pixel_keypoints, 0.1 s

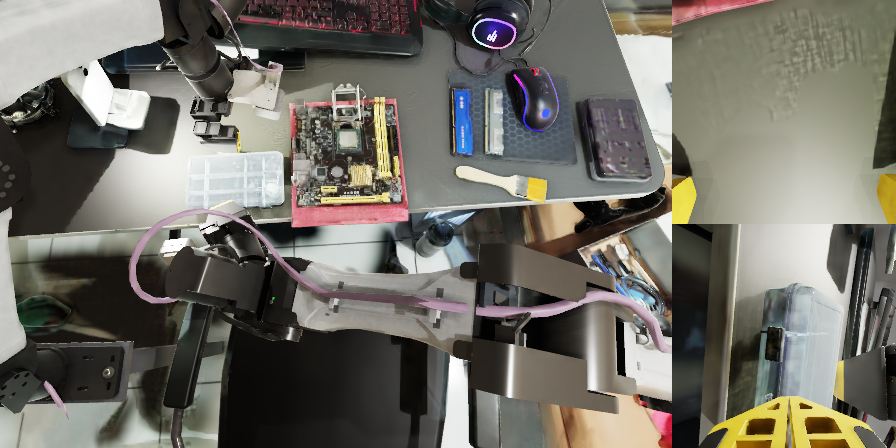R -172 -19 554, -42 -61 67, -16 -68 -72, 0. L -166 -179 614, 15 31 94, -12 95 -29, 94. Camera 559, 1 -28 -96

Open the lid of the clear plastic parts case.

R408560477389484476384471475 L368261479396384483410293484
